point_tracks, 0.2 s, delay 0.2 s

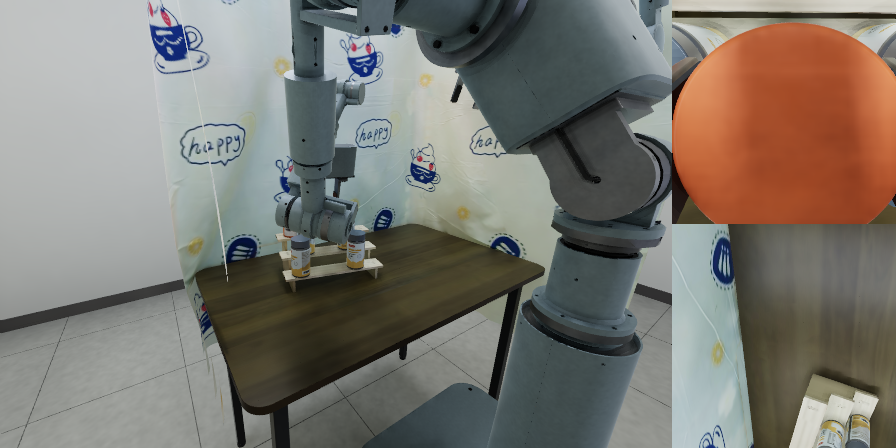R 443 -418 1007, -19 84 50, 48 53 -70, 88. L -30 -54 863, -5 90 43, 94 -10 32, 51. Camera 430, 0 -95 -30
0: (481.1, 62.3, 0.947)
1: (453.6, 97.9, 1.045)
2: (478.5, 105.5, 0.970)
10: (327.5, 165.2, 0.811)
11: (337.2, 204.8, 0.874)
12: (314.2, 206.6, 0.852)

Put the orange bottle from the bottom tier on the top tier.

0: (481.1, 62.3, 0.947)
1: (453.7, 97.9, 1.045)
2: (478.3, 105.5, 0.970)
10: (326.1, 163.0, 0.833)
11: (334.3, 201.8, 0.895)
12: (314.4, 203.2, 0.876)
